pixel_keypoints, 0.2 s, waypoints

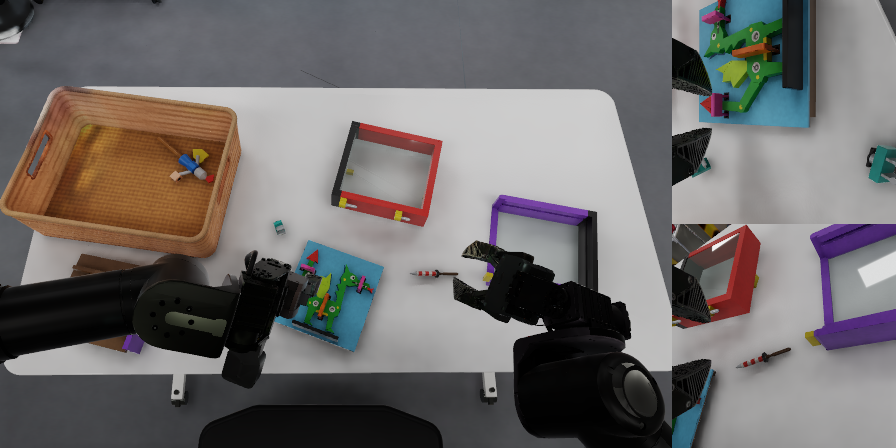R 199 70 774, -30 -11 95, -36 93 0, 35. L -65 82 840, 16 -9 98, -93 -34 12, 31. Camera 872, 2 -39 -92

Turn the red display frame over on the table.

R655601516620539510607590517 L422593478432562480457577481
